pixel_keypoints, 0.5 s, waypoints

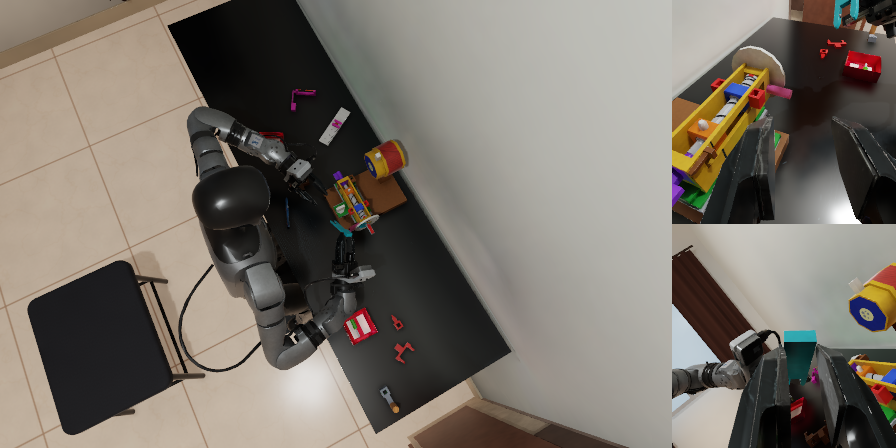R 25 32 1076, 4 -100 -7, 77 -2 64, 17. L -44 -72 1165, 72 69 9, -66 72 -23, 34. Camera 1257, 0 -28 -96

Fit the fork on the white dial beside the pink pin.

R508589500507519505512518495 L460434529480480471493472485
